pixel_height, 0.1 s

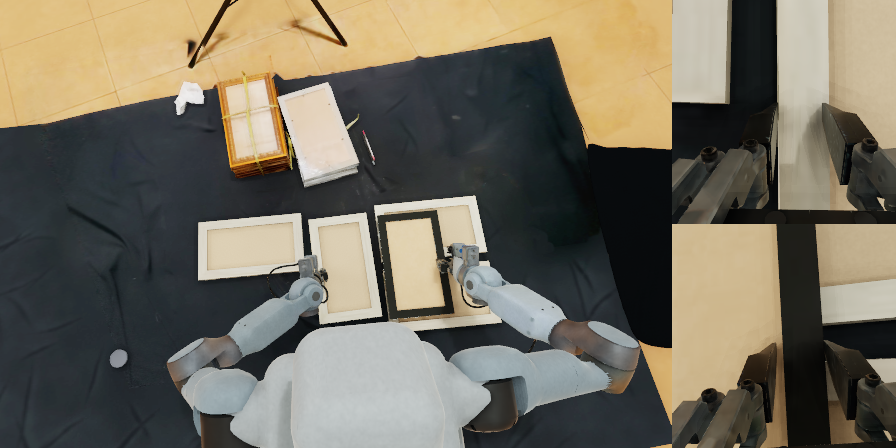R 343 1433 327, -16 89 42, 99 13 9, 33. L -89 1476 301, 5 91 42, 99 -11 12, 28. Camera 1495, -2 95 31, 100 2 0

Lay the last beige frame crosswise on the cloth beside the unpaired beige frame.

R442260061500500500467 L317270025499500500472
